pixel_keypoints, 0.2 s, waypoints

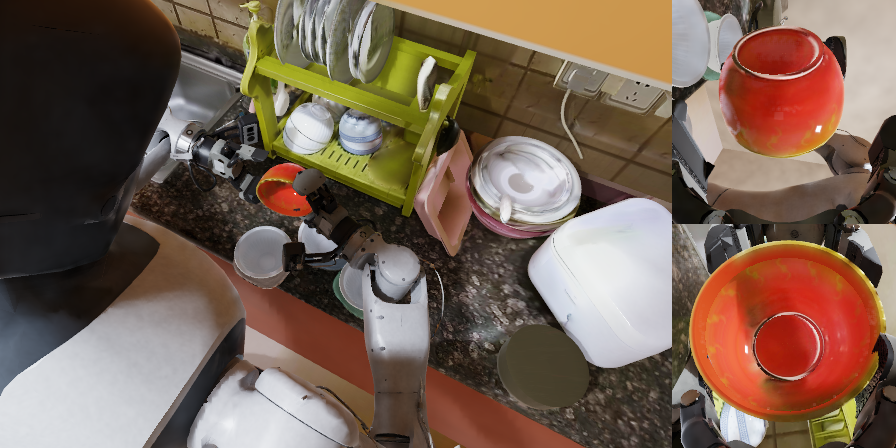R -76 -65 794, -74 -63 24, 14 -50 -85, 107. L -131 -88 792, 91 40 -3, 17 -46 -87, 120. Camera 850, 0 -51 -86

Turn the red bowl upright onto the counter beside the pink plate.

R501504504454468485457426535 L361379497417380493418446501
